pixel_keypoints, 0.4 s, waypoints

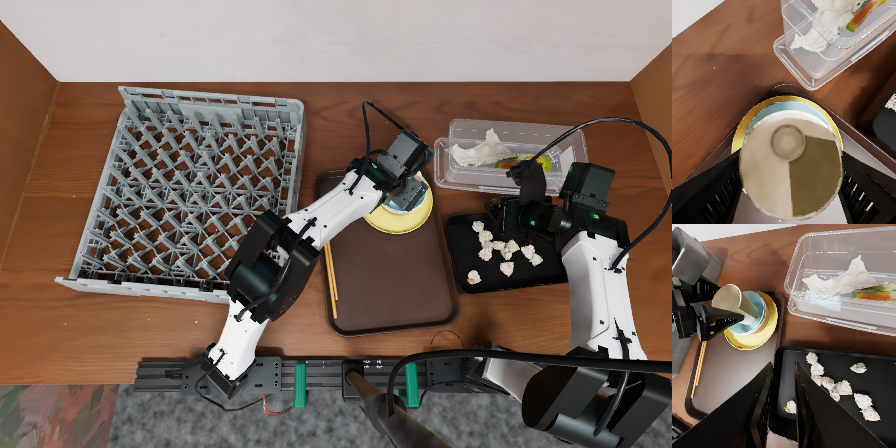R 317 -34 789, -34 -23 91, 94 -12 32, 21. L 151 -94 887, 36 -9 93, 74 63 -22, 74. Camera 900, 1 -35 -94

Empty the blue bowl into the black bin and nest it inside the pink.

R705494500647476499666473501 L552442517578459517550427514
